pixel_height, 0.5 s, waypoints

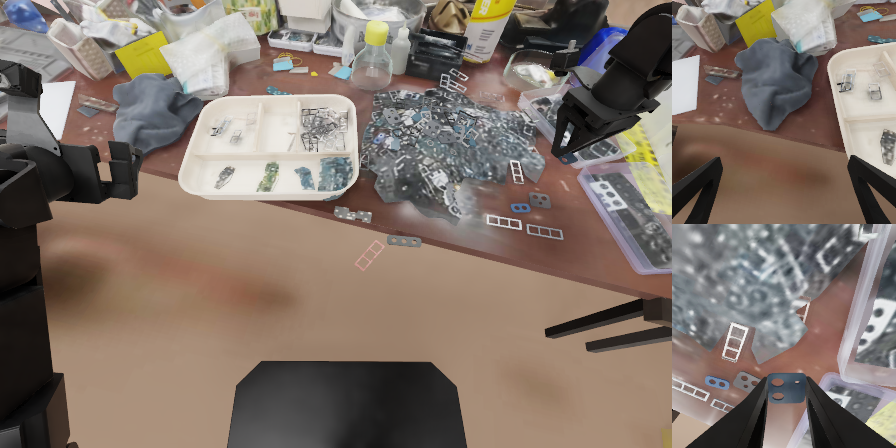R 363 349 339, -4 100 -3, 94 5 35, 29. L -322 299 282, -9 55 83, 99 16 0, 99. Base. Camera 408, 0 87 50, 100 0 0

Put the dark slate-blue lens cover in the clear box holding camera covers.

R597120078503499498498 L096153109500500500500 B500500500
